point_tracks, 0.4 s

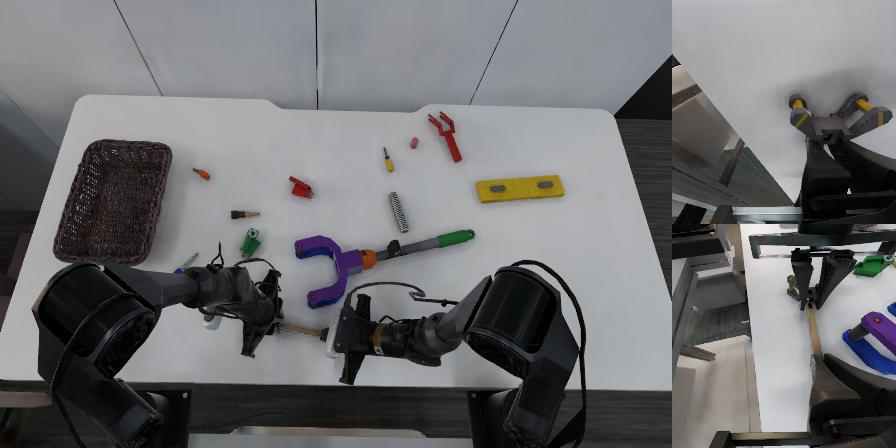R -15 221 856, -71 14 69, 23 -88 41, 9. L -123 198 872, 22 46 86, 25 -88 41, 20. Camera 903, 3 -41 -91
0: (375.5, 338.8, 0.774)
1: (326.6, 343.2, 0.850)
2: (330.0, 328.8, 0.862)
10: (251.5, 304.2, 0.769)
11: (277.8, 312.7, 0.880)
12: (271.6, 332.2, 0.864)

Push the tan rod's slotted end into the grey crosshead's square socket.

0: (373.6, 337.6, 0.775)
1: (325.4, 339.5, 0.853)
2: (327.8, 329.5, 0.861)
10: (251.6, 304.1, 0.769)
11: (276.3, 317.5, 0.876)
12: (273.2, 327.2, 0.868)
